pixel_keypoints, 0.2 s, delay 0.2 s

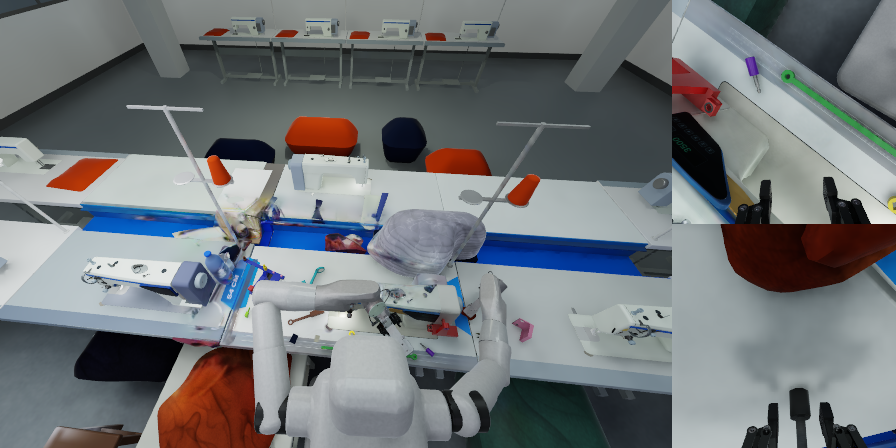R 739 343 1238, 40 33 86, -59 -62 52, 34. L 212 389 947, 42 62 67, -80 60 -5, 43. Camera 1210, -1 -64 -77

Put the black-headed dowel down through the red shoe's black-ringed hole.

R653601511652608516648602504 L547637500549664500564646500
